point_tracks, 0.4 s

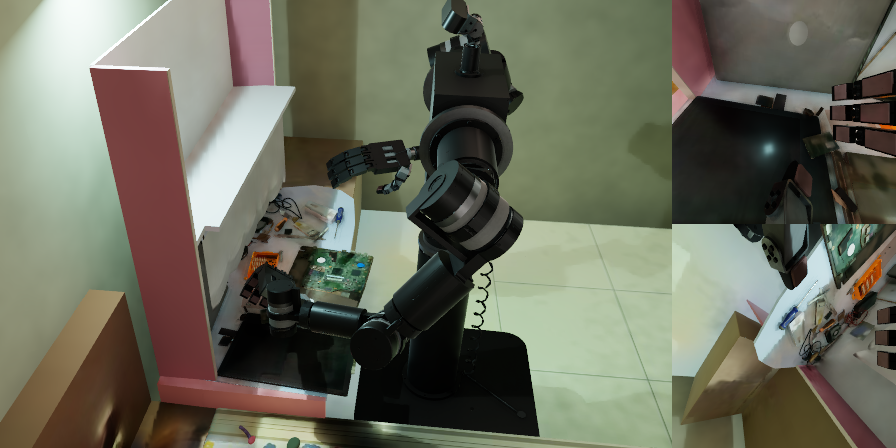R 121 -139 2299, -40 91 -13, -88 -34 33, 117, tips -36 86 166, 67 209 226, 63 236 201, 63 256 169. L -201 274 1914, 35 49 80, 79 31 -54, 81, tips -28 -95 161, -3 -179 186, -12 -204 163, -12 -222 133. Camera 1361, 0 -83 -56
0: (382.1, 156.1, 2.315)
1: (386.4, 191.7, 2.277)
2: (352.4, 179.6, 2.322)
3: (-0.036, 0.086, 0.166)
4: (0.067, 0.209, 0.226)
5: (0.063, 0.236, 0.201)
6: (0.063, 0.256, 0.169)
10: (251.2, 299.0, 1.818)
11: (281.7, 321.3, 1.887)
12: (257.4, 308.4, 1.941)
13: (-0.028, -0.095, 0.161)
14: (-0.003, -0.179, 0.186)
15: (-0.012, -0.204, 0.163)
16: (-0.012, -0.222, 0.133)

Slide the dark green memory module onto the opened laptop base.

0: (382.1, 156.1, 2.315)
1: (386.3, 191.7, 2.277)
2: (352.4, 179.6, 2.322)
3: (-0.035, 0.086, 0.165)
10: (248.6, 296.2, 1.833)
11: (277.5, 319.2, 1.901)
12: (256.7, 305.4, 1.954)
13: (-0.027, -0.096, 0.161)
14: (-0.010, -0.173, 0.181)
15: (-0.019, -0.196, 0.158)
16: (-0.019, -0.214, 0.128)
